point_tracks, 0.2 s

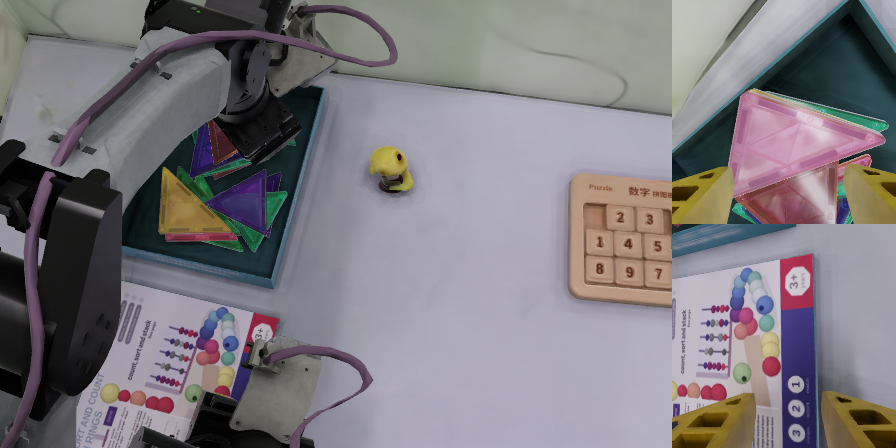R -83 168 747, -16 -22 96, 92 32 23, 34. L -91 -117 874, -1 5 100, 62 78 -4, 56. Camera 817, 0 -35 -94
0: (251.9, 483.6, 0.632)
1: (213.8, 405.2, 0.741)
2: (271.0, 421.2, 0.753)
10: (235.0, 85.9, 0.754)
11: (271.1, 139.3, 0.872)
12: (225.5, 82.0, 0.875)

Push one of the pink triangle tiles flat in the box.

0: (251.7, 483.6, 0.632)
1: (213.6, 405.2, 0.741)
2: (271.2, 421.2, 0.753)
10: (233.5, 92.5, 0.760)
11: (269.7, 146.6, 0.877)
12: (224.4, 89.7, 0.881)
